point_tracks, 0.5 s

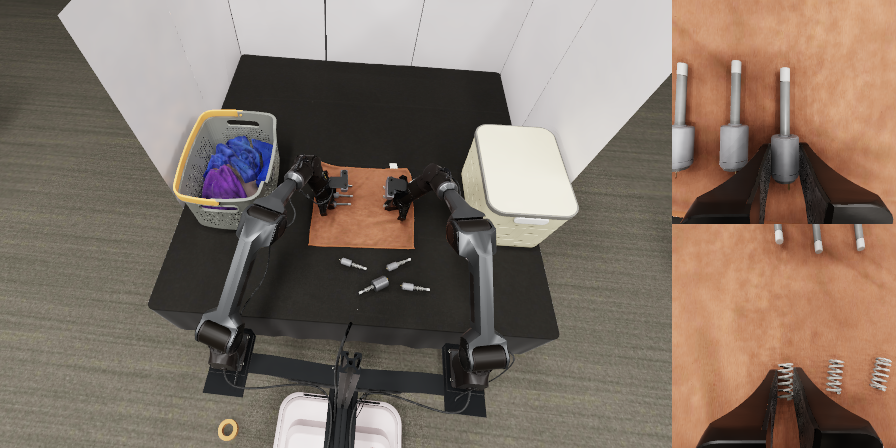R 179 -62 1226, -50 35 79, 12 -88 46, 11. L -17 -70 1231, 29 45 85, -1 89 -46, 21. Camera 1031, 0 -52 -85
0: (412.4, 191.0, 1.131)
1: (388.4, 209.7, 1.219)
2: (388.9, 201.9, 1.233)
10: (319.6, 184.4, 1.130)
11: (330.9, 208.6, 1.222)
12: (331.1, 198.3, 1.241)

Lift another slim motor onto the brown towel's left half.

0: (412.6, 190.3, 1.126)
1: (388.4, 211.0, 1.211)
2: (389.2, 199.4, 1.232)
10: (319.5, 183.2, 1.121)
11: (330.8, 209.6, 1.210)
12: (331.1, 195.5, 1.236)
